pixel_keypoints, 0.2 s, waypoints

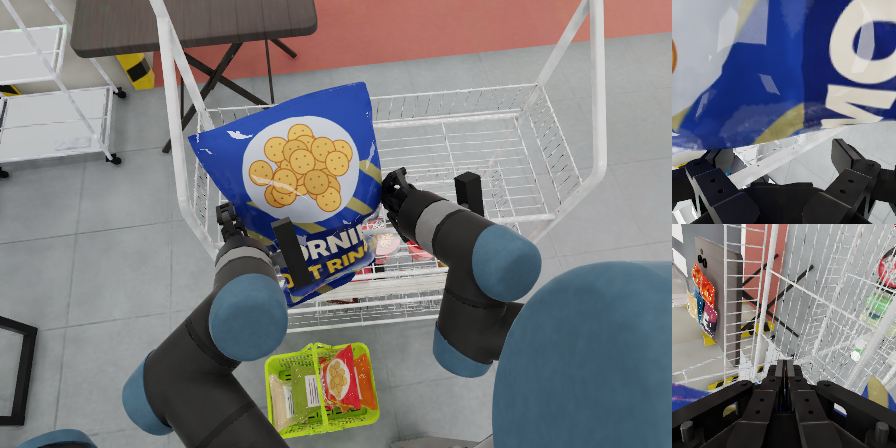R 77 -51 720, -40 -34 85, 25 85 46, 1. L -152 27 690, -24 -24 94, 29 91 30, 85. Camera 1651, 1 -42 -91

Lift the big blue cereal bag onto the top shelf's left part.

R581473523539430515540442513 L411543519417545516393460507
